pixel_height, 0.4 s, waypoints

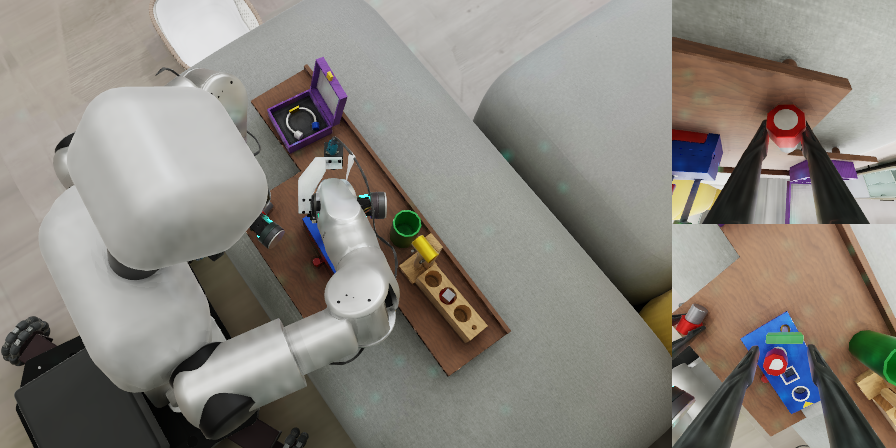R -3 989 354, 0 94 35, 100 0 1, 40. L -144 1080 362, 23 94 26, -77 0 64, 26. Camera 1145, 0 95 30, 100 0 0

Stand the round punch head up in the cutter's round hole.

R335201164500500500502 L257215064500500500474
